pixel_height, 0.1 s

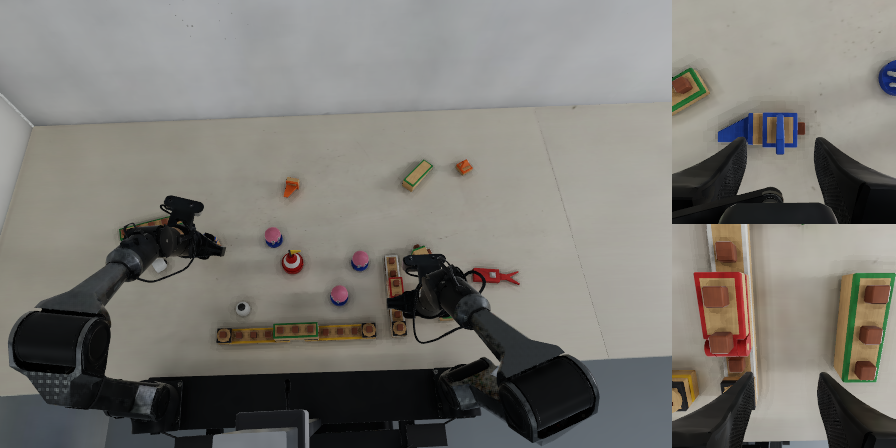R 191 943 210, 1 100 4, 100 -1 3, 48. L -301 929 358, 10 93 36, 96 -1 -27, 51. Camera 1013, 1 92 40, 100 -1 0

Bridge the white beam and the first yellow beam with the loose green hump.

R441296078501499501504 L200242084500500500501
